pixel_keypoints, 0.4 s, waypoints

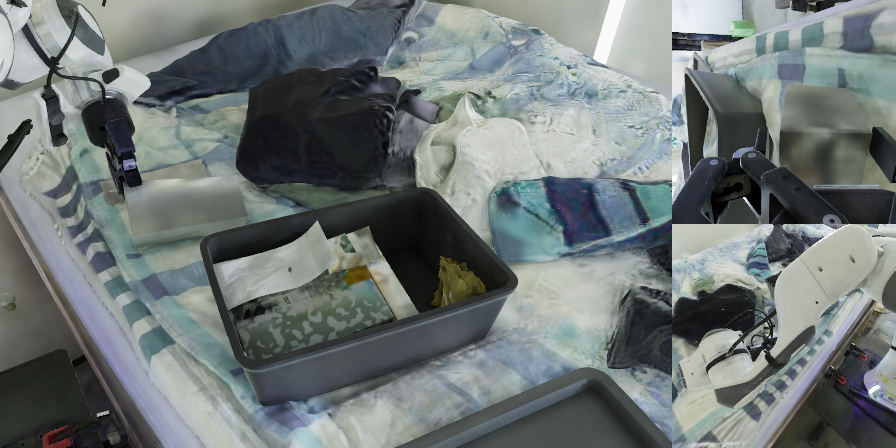R -318 -45 943, 41 87 -29, -30 43 85, 75. Camera 672, 0 -77 -63

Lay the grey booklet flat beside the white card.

R278368499301441503299480498
